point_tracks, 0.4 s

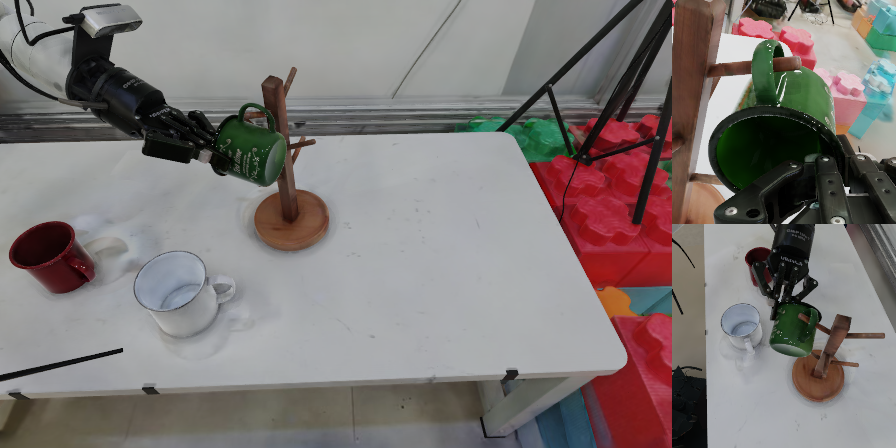R -155 -88 549, 86 51 7, -22 49 -85, 9. Camera 613, -1 -65 -76
0: (145.5, 114.2, 0.541)
1: (228.0, 156.4, 0.562)
2: (218.3, 163.8, 0.537)

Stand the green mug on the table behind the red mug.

0: (114.6, 110.1, 0.497)
1: (203.6, 159.0, 0.519)
2: (196.1, 164.5, 0.502)
